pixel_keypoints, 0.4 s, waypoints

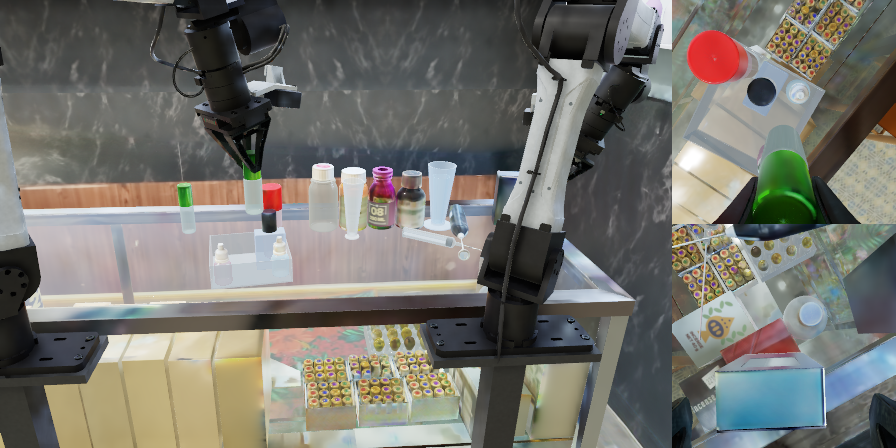R 369 -83 907, -40 77 50, 40 -35 85, 81. L -126 -91 773, 19 82 53, 66 29 -69, 25. Camera 409, 0 -92 -39

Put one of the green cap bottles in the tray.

R761336500714441497717415502 L390299504422421507408412501
